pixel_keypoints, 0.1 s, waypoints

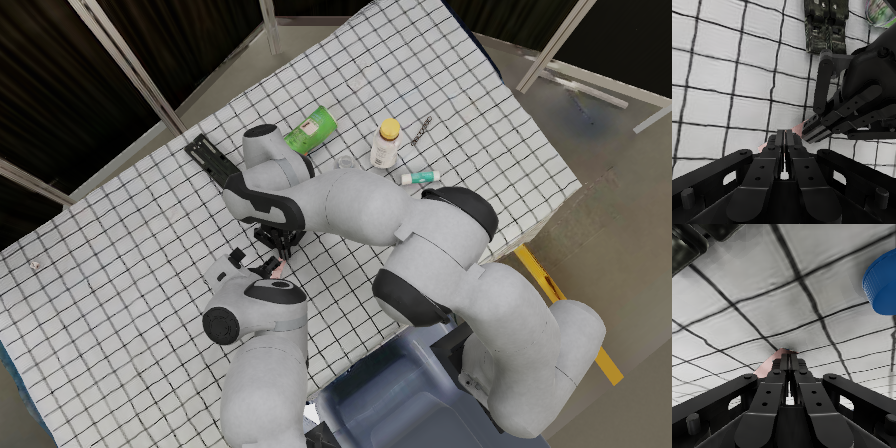R -121 67 1288, 9 78 62, 99 -12 0, 2. L -160 103 1231, 10 -21 97, 70 -68 -22, 1. Camera 1299, 0 -20 -98

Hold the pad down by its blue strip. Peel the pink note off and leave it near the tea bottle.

R441484507445544507451542507 L415604471431573474427579473
